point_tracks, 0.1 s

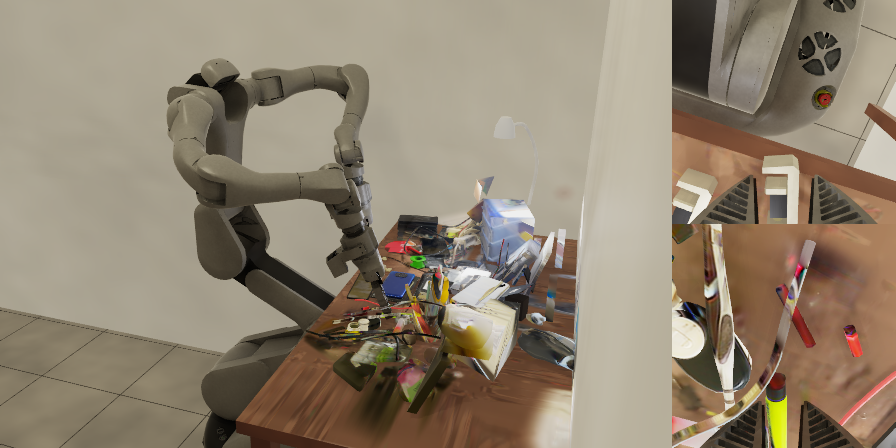R 134 226 1697, 37 87 34, -4 -35 94, 25. L 104 98 2052, 20 92 33, 1 -34 94, 38. Camera 815, 0 -94 -34
0: (371.1, 272.0, 1.657)
1: (388.2, 314.7, 1.676)
2: (386.2, 306.6, 1.718)
10: (361.7, 220.0, 2.012)
11: (368.6, 251.5, 2.080)
12: (369.4, 258.6, 2.025)

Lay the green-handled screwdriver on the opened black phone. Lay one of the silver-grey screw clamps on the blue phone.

0: (371.4, 271.7, 1.656)
1: (388.2, 312.2, 1.686)
2: (387.3, 308.6, 1.705)
10: (362.5, 219.4, 2.010)
11: (369.6, 252.5, 2.065)
12: (370.1, 256.6, 2.034)
